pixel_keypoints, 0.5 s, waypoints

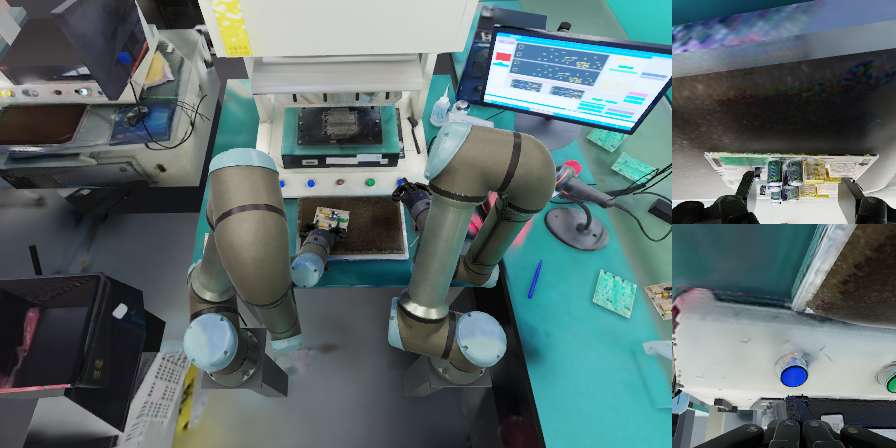R 220 -133 1197, -16 -56 82, -98 18 -7, 1. L -26 2 1187, 15 -38 91, -98 -14 10, 61. Camera 1090, -2 -49 -87

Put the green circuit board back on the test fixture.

R579465503568436502565438503 L484522490485497489497500493
